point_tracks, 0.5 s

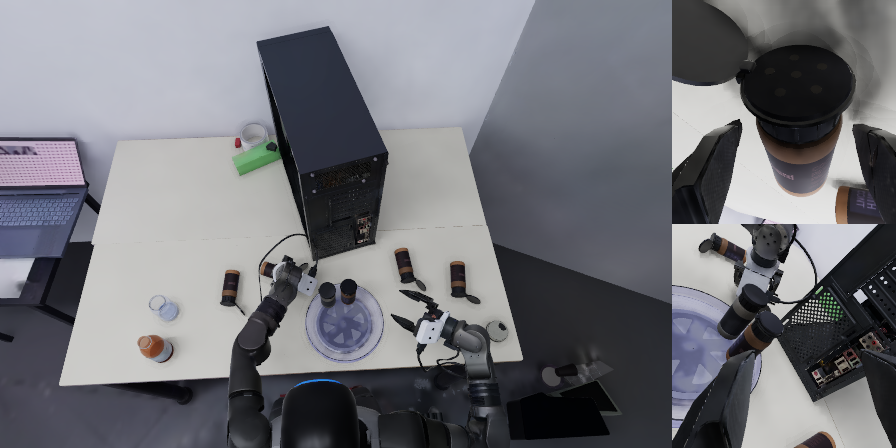R 146 184 939, -84 -35 42, 28 -94 -22, 54. L -157 139 1165, -25 8 96, -40 90 -18, 65. Camera 1117, -1 -47 -88
0: (450.2, 328.9, 0.888)
1: (394.9, 319.3, 0.947)
2: (405.0, 290.3, 0.931)
10: (286.2, 274.8, 1.050)
11: (274.0, 287.2, 1.158)
12: (286.7, 259.6, 1.173)

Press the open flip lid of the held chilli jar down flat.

0: (450.2, 328.8, 0.888)
1: (394.9, 319.2, 0.947)
2: (405.0, 290.4, 0.931)
10: (286.0, 275.1, 1.051)
11: (273.8, 287.4, 1.158)
12: (286.4, 259.9, 1.174)
